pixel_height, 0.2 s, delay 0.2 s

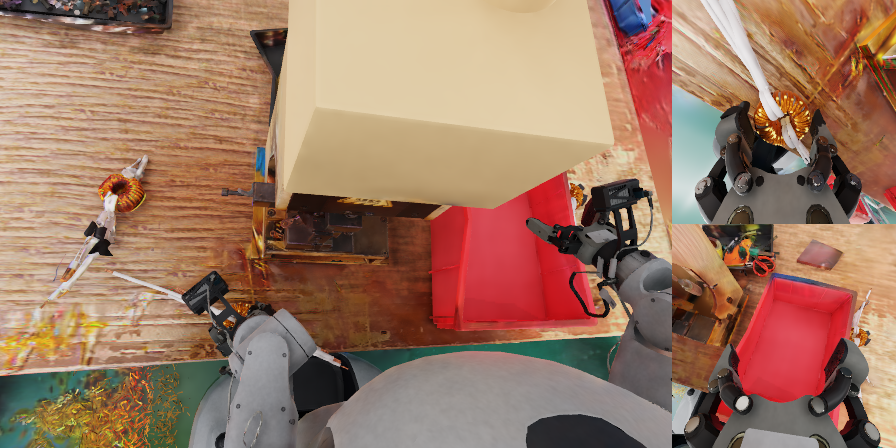R 536 630 229, -24 60 77, 96 0 29, 121. L 7 850 45, -18 96 22, 73 -1 68, 76. Camera 880, 21 94 27, 98 -22 0

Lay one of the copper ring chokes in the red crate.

L239321025500499500460
